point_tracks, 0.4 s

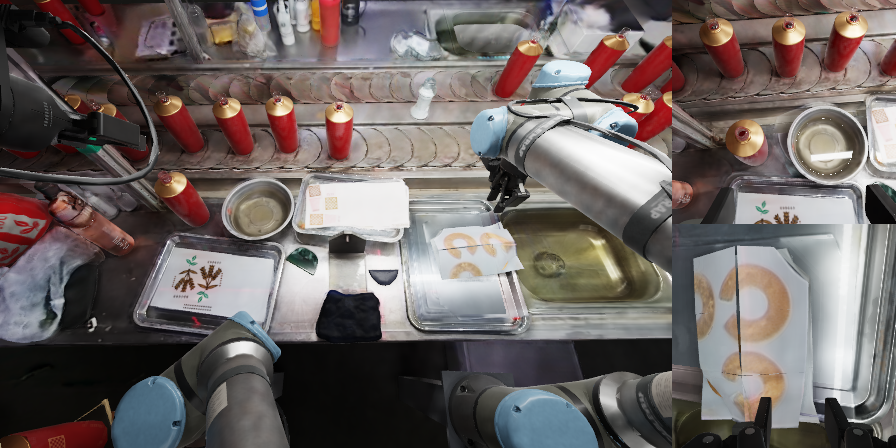R 407 -54 728, 1 66 75, -3 -75 66, 40. L -333 -122 430, 4 -5 100, 100 4 -4, 88. Camera 756, -1 -44 -90
0: (517.5, 164.2, 0.639)
1: (500.6, 211.3, 0.709)
2: (491.2, 194.9, 0.748)
10: (24.7, 117.0, 0.310)
11: (149.5, 144.2, 0.428)
12: (79.9, 141.8, 0.432)

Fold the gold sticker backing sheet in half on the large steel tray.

0: (518.8, 163.3, 0.636)
1: (501.6, 210.6, 0.706)
2: (492.2, 194.1, 0.746)
